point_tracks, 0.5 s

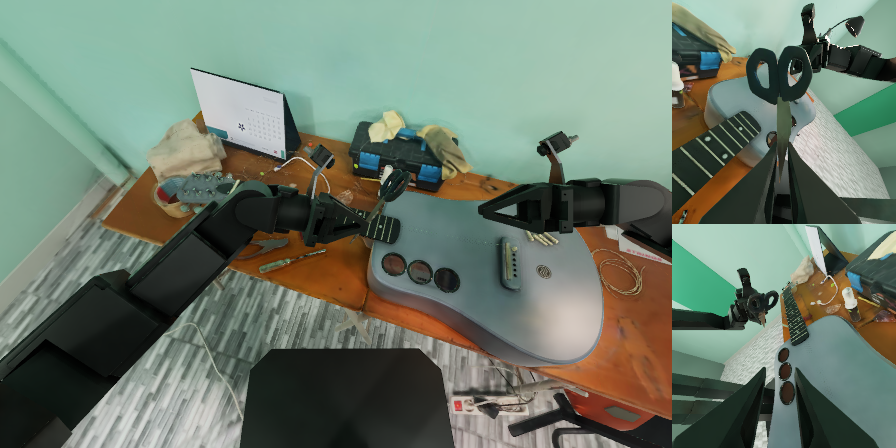R 246 -21 435, -95 8 32, 30 -20 93, 33. L 39 0 440, 94 17 28, 20 37 -91, 11. Base. Camera 573, 0 -50 -87
0: (580.4, 203.1, 0.397)
1: (492.8, 213.8, 0.410)
2: (485.1, 208.6, 0.460)
10: (287.0, 210.4, 0.407)
11: (363.0, 227.8, 0.426)
12: (357.5, 220.8, 0.455)
base: (0.000, 0.000, 0.000)

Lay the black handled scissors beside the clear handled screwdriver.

0: (604.6, 196.1, 0.371)
1: (509.3, 233.4, 0.417)
2: (506.0, 218.3, 0.461)
10: (261.7, 206.2, 0.373)
11: (324.6, 242.7, 0.439)
12: (322.0, 234.2, 0.454)
